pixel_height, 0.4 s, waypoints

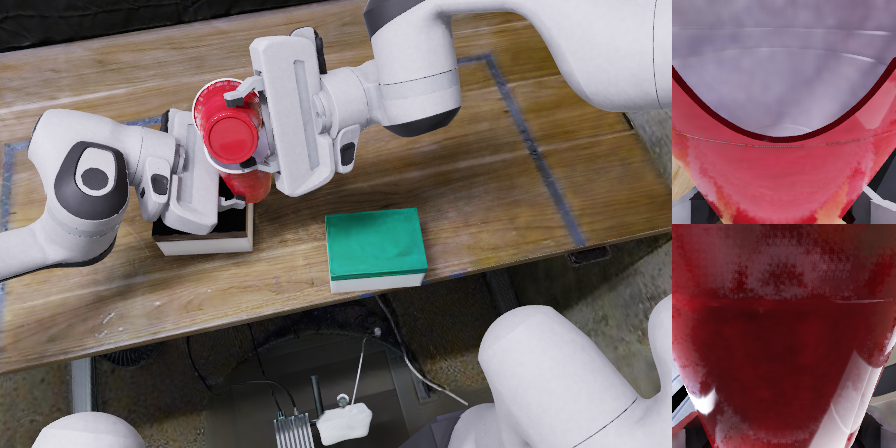R -116 522 397, -85 -21 -49, 12 82 -56, 68. L -157 714 449, 86 50 6, 7 0 -100, 66. Camera 882, 0 89 46, 100 0 0

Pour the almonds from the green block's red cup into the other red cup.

R259143364531499507496 L238180168500500500496
